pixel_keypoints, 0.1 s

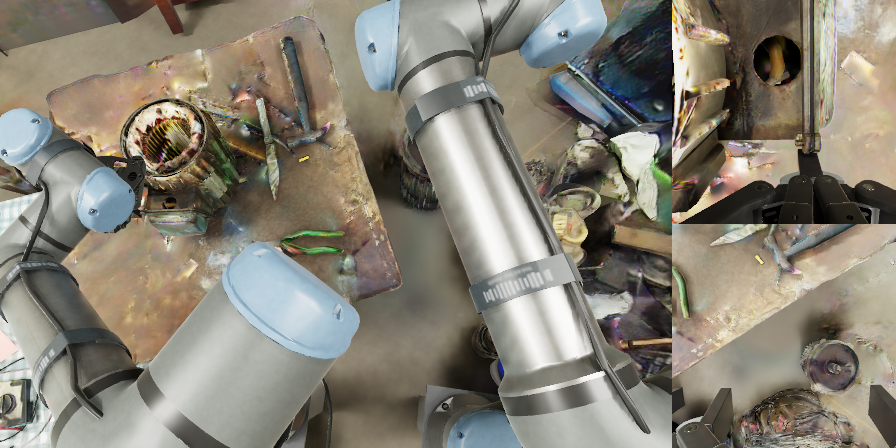R 130 -253 717, -15 20 97, 26 -94 24, 87. L -388 -21 908, 9 31 95, -1 95 -31, 0. Camera 975, -8 -31 -95

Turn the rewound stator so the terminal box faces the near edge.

R616175500578299499593205501 L268452498302494498302480498
